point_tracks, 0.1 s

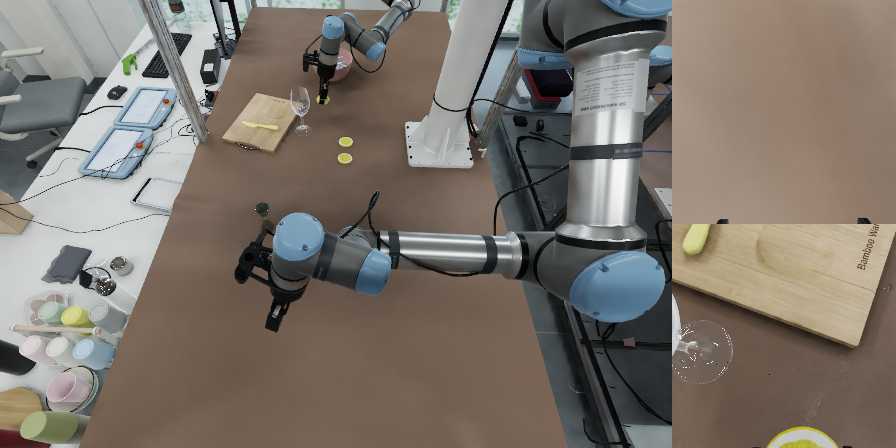R -63 -546 1490, -18 56 81, -3 -83 56, 58. L -121 187 783, -21 55 81, 29 -75 59, 88. Camera 1015, 0 -56 -83
0: (325.8, 72.7, 1.393)
1: (321.6, 103.7, 1.468)
2: (321.4, 92.6, 1.512)
10: (287.8, 284.2, 0.686)
11: (291.5, 285.6, 0.815)
12: (273.4, 327.9, 0.752)

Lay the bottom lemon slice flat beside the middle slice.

0: (345.9, 87.4, 1.380)
1: (340.5, 114.8, 1.466)
2: (340.1, 109.2, 1.487)
